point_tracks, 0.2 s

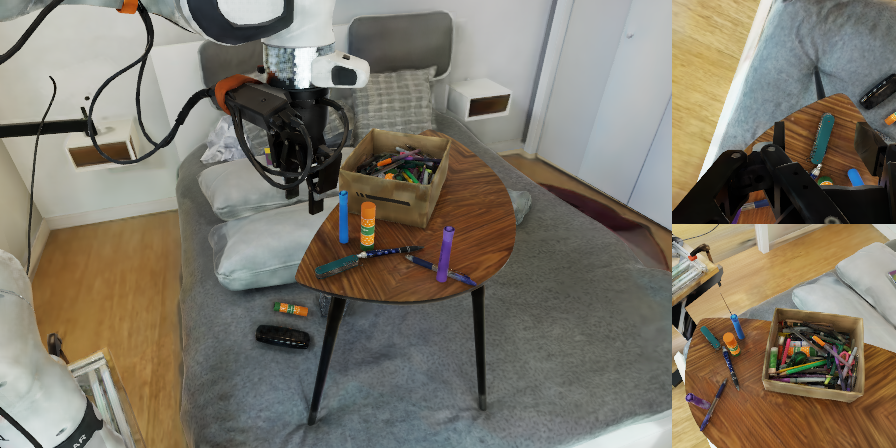R -48 -36 645, -1 86 52, -65 -40 65, 52. Camera 557, -2 -81 -58
0: (301.3, 120.2, 0.583)
1: (318.8, 209.0, 0.622)
2: (289.7, 191.2, 0.669)

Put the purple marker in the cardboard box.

0: (345.1, 119.0, 0.604)
1: (358.5, 204.6, 0.641)
2: (328.0, 192.4, 0.678)
